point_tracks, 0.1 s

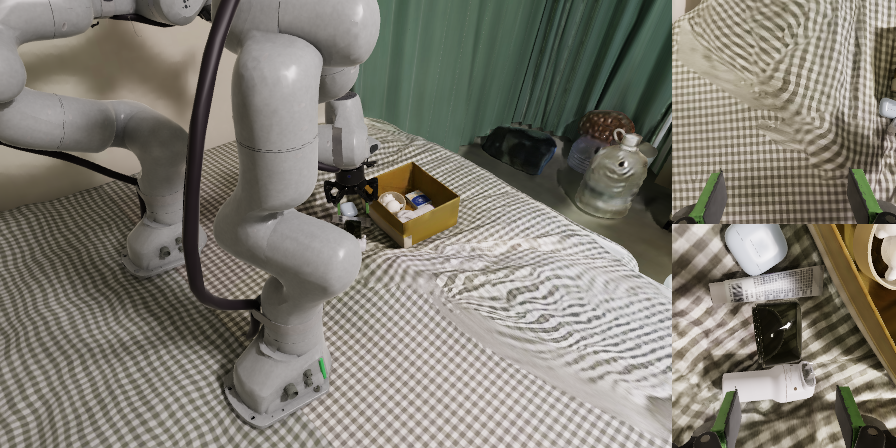R 48 -39 1190, 10 71 69, 99 -5 -10, 71. L -207 -433 1171, 37 45 81, 65 50 -57, 87. Camera 808, -1 -78 -63
0: (350.0, 175.5, 1.107)
1: (337.1, 210.7, 1.195)
2: (369.9, 209.0, 1.186)
10: (234.9, 28.2, 1.073)
11: (270.8, 70.3, 1.140)
12: (249.1, 58.7, 1.201)

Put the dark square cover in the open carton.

0: (348.1, 182.5, 1.121)
1: (335.6, 215.2, 1.213)
2: (368.1, 214.8, 1.201)
